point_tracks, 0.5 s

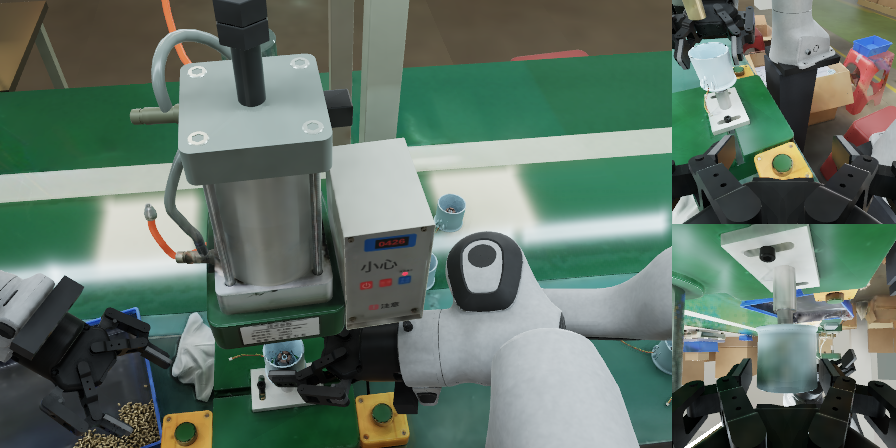R -63 163 762, -94 10 32, -15 73 -66, 60. L -232 209 733, 80 55 22, -31 70 -64, 85. Camera 844, 0 -67 -75
0: (377.3, 349.6, 0.723)
1: (292.6, 325.8, 0.788)
2: (279.6, 381.1, 0.735)
10: (57.8, 345.1, 0.707)
11: (123.4, 435.0, 0.700)
12: (167.7, 358.7, 0.766)

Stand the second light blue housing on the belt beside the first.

0: (377.5, 350.5, 0.722)
1: (288.4, 342.6, 0.770)
2: (283.7, 362.5, 0.751)
10: (57.5, 345.1, 0.708)
11: (123.0, 435.1, 0.700)
12: (167.4, 358.8, 0.767)
